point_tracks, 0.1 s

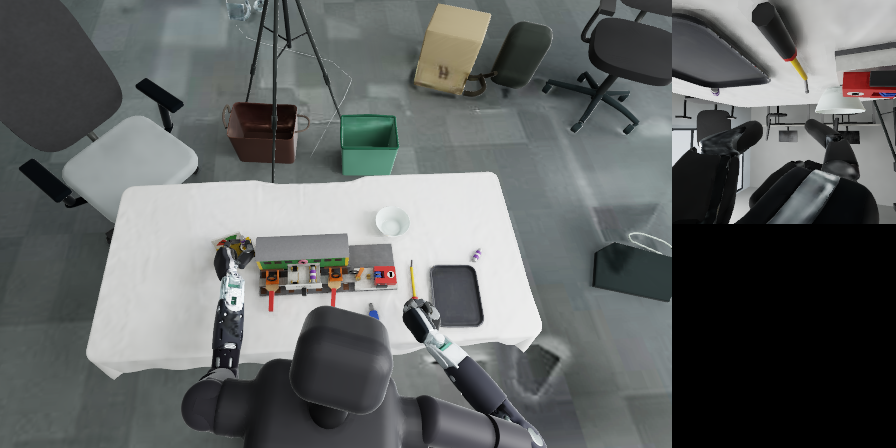R 245 234 1118, 25 -53 81, -96 -27 12, 38, tips 17 12 127, 21 79 147, 6 39 86, -11 34 83, -29 33 81. L -298 60 1220, 23 -45 86, -95 -31 9, 16, tips -35 14 128, -32 64 144, -11 34 85, 6 36 82, 22 39 80. Camera 1197, 2 -46 -89
0: (416.2, 335.1, 1.021)
1: (429.3, 306.7, 1.114)
2: (409.9, 300.9, 1.122)
3: (0.017, 0.012, 0.127)
4: (0.021, 0.079, 0.147)
5: (0.006, 0.039, 0.086)
6: (-0.011, 0.034, 0.083)
7: (-0.029, 0.033, 0.081)
10: (224.6, 262.7, 1.117)
11: (237.5, 240.8, 1.222)
12: (248.0, 244.4, 1.219)
13: (-0.035, 0.014, 0.128)
14: (-0.032, 0.064, 0.144)
15: (-0.011, 0.034, 0.085)
16: (0.006, 0.036, 0.082)
17: (0.022, 0.039, 0.080)

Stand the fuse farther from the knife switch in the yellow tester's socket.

0: (416.2, 335.1, 1.021)
1: (430.4, 307.0, 1.114)
2: (408.8, 300.5, 1.122)
4: (0.021, 0.078, 0.147)
10: (224.8, 262.7, 1.120)
11: (240.1, 241.7, 1.225)
12: (245.8, 243.6, 1.223)
14: (-0.032, 0.065, 0.144)
